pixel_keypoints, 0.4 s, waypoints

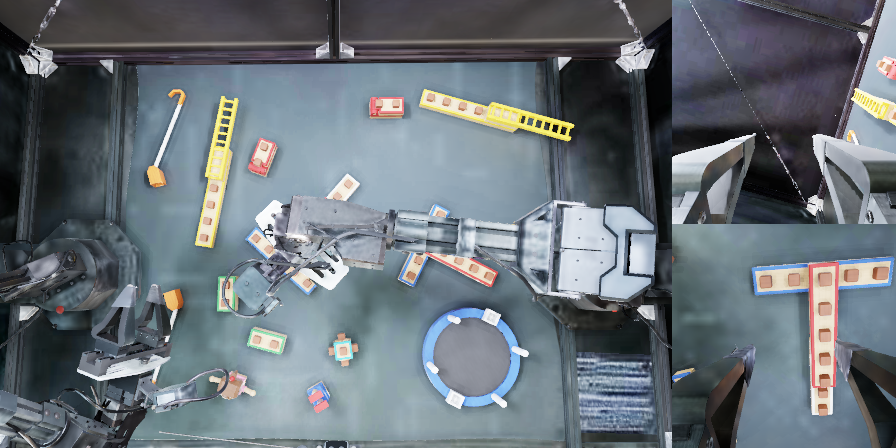R -52 52 721, -8 26 96, -72 -68 13, 57. L -279 100 644, 25 -97 2, 27 9 96, 43. Camera 853, -1 -11 -99

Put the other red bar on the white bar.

R480469572491528561456480558 L287722500324601503292604496
